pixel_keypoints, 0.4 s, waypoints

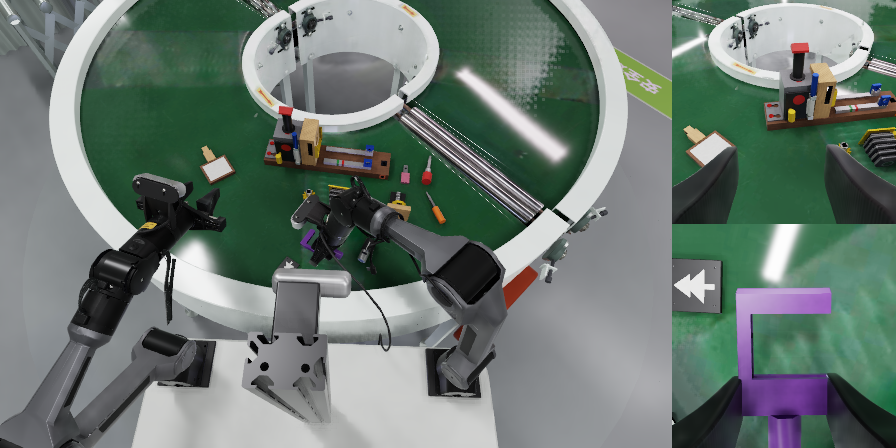R -24 51 943, -24 40 89, 51 -72 46, 47. L -252 -60 755, 28 -60 75, 96 25 -15, 51. Camera 921, 1 -47 -88

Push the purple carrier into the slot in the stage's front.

R501495497483532506490521485 L328511500384460500349445501
